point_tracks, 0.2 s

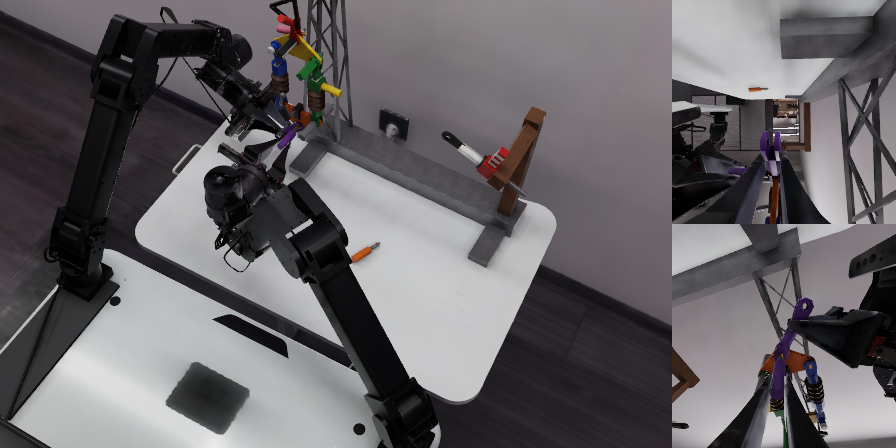R -96 -143 1392, 52 -69 50, -82 -56 7, 14. L -95 -178 1463, 77 63 7, 53 -70 47, 15. Camera 1233, 0 -57 -82
0: (244.4, 189.2, 1.332)
1: (290.4, 149.9, 1.391)
2: (275.1, 139.5, 1.393)
10: (236.4, 89.3, 1.454)
11: (290.9, 124.3, 1.471)
12: (280.5, 136.2, 1.454)

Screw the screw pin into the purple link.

0: (246.3, 187.0, 1.335)
1: (289.0, 145.7, 1.394)
2: (279.9, 139.5, 1.396)
10: (236.4, 89.1, 1.454)
11: (288.8, 126.5, 1.468)
12: (282.9, 133.3, 1.458)
